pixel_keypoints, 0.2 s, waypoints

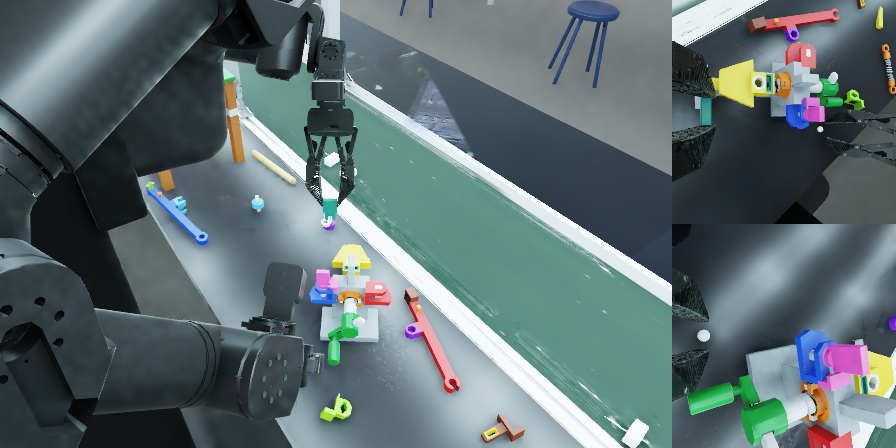R -59 218 804, 11 23 97, 98 12 -15, 27. L -11 -41 894, -2 98 21, -100 -3 5, 26. Camera 717, 0 -75 -66

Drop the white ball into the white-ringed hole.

R449702505450694505480702504 L495366500489466499500467501
